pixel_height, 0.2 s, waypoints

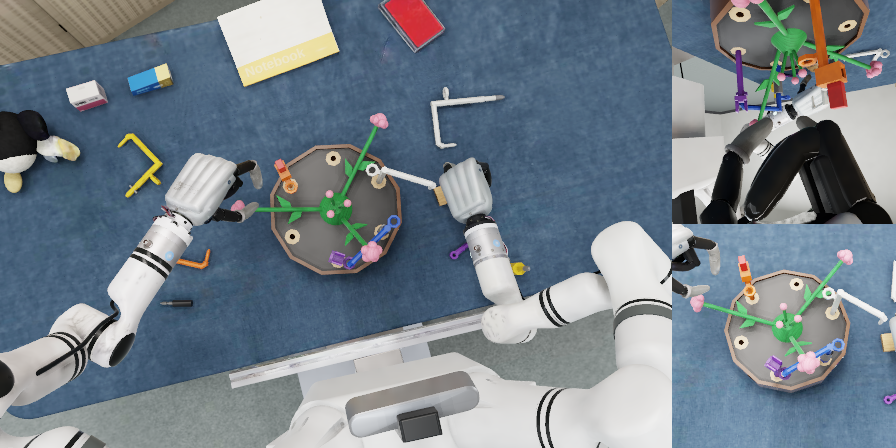R 267 979 175, 22 97 14, -52 0 86, 48, tips -24 95 124, -38 136 140, -30 83 79, -44 83 63, -60 81 54. L -128 802 127, 84 54 -11, 19 -10 98, 23, tips 17 98 119, 42 120 139, 32 81 77, 43 81 61, 56 86 48. Camera 1008, 0 99 10, 100 0 0

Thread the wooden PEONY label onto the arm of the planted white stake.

R466185025500500500507t500500499i500499500 L257196206500500500506t500500499i500500500
